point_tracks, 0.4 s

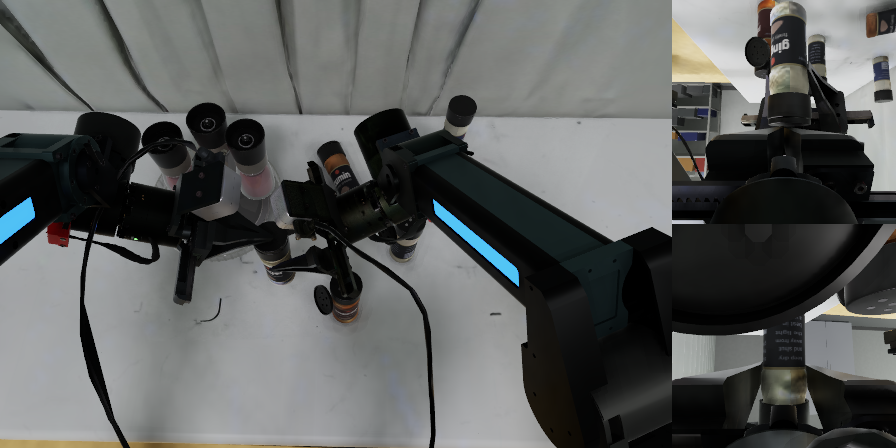R -71 35 620, -86 41 30, 25 86 -44, 37. L -82 15 567, 89 20 40, 0 -90 44, 0. Camera 719, -1 -44 -90
0: (364.5, 211.8, 0.584)
1: (272.5, 232.0, 0.633)
2: (282.1, 274.2, 0.608)
10: (148.3, 215.1, 0.519)
11: (261.9, 229.1, 0.571)
12: (260.8, 245.6, 0.562)

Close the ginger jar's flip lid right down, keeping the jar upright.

0: (364.6, 211.2, 0.584)
1: (273.4, 237.9, 0.627)
2: (280.0, 266.5, 0.610)
10: (145.8, 211.6, 0.509)
11: (260.8, 226.1, 0.564)
12: (259.8, 242.7, 0.555)
